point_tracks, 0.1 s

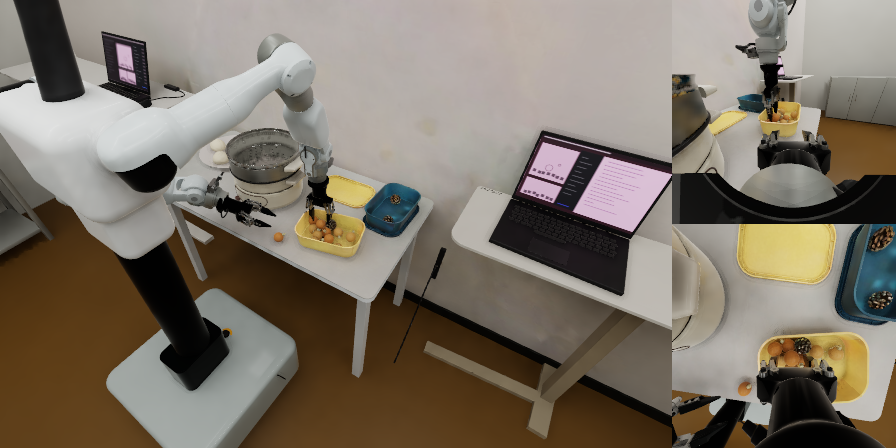R -57 -12 1274, 0 73 68, 92 26 -28, 59. L -233 -13 1225, 93 35 8, -19 67 -72, 57. Camera 913, 0 -74 -68
0: (319.5, 195.3, 1.192)
1: (311.1, 218.0, 1.285)
2: (330.5, 223.5, 1.263)
10: (239.0, 208.4, 1.215)
11: (267.4, 227.6, 1.197)
12: (274.5, 213.4, 1.253)

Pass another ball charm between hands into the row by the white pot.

0: (320.2, 196.1, 1.193)
1: (311.9, 219.0, 1.285)
2: (330.3, 224.3, 1.264)
10: (236.4, 206.8, 1.209)
11: (265.3, 225.7, 1.192)
12: (272.2, 211.2, 1.249)
